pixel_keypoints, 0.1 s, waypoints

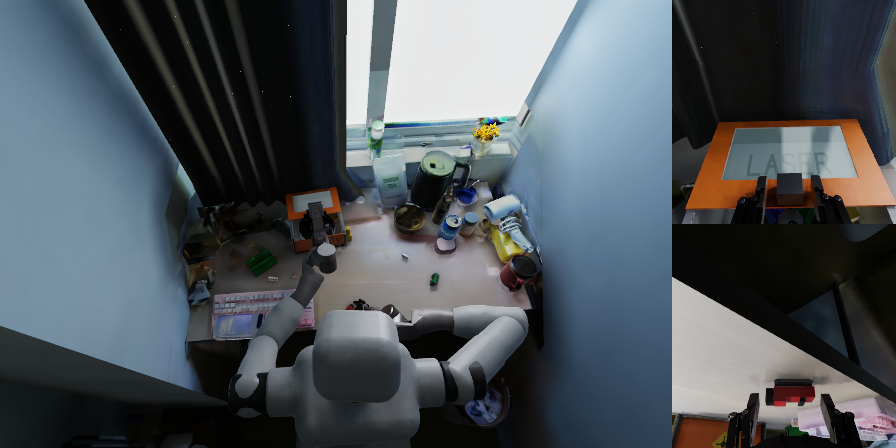R 50 305 1332, -45 6 89, -64 67 -37, 61. L -81 -46 1435, -16 -62 77, 98 -16 7, 43. Camera 1335, -2 -50 -87

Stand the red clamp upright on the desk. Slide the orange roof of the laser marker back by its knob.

R536625482525609483512628488 L480514474485483477475484479
